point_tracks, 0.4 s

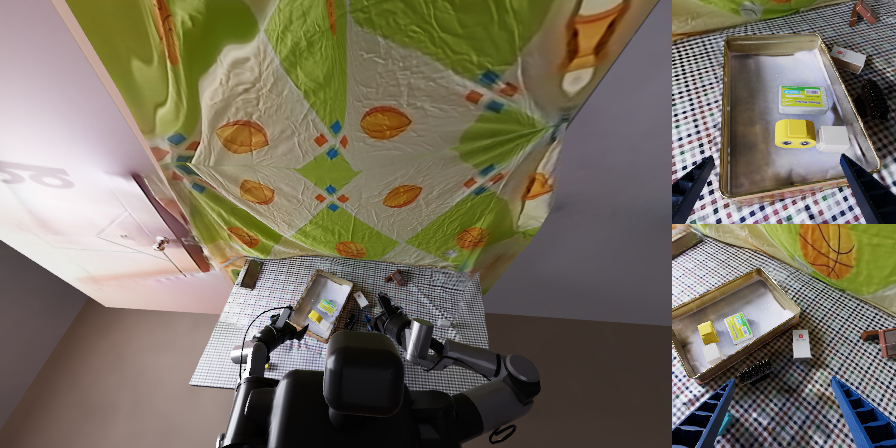R 156 341 1102, -34 -5 94, 87 -40 29, 79. L -166 412 1216, 48 -16 86, 83 39 -39, 101. Camera 1338, 1 -63 -78
0: (392.0, 322.9, 0.989)
1: (365.2, 317.4, 1.087)
2: (386.2, 304.9, 1.116)
10: (279.2, 333.3, 1.113)
11: (308.6, 327.0, 1.193)
12: (286.8, 312.3, 1.240)

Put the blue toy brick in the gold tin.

0: (392.1, 322.8, 0.989)
1: (365.2, 317.5, 1.087)
2: (386.3, 304.8, 1.117)
10: (313.0, 329.4, 1.114)
11: (341.0, 339.2, 1.161)
12: (328.5, 313.9, 1.233)
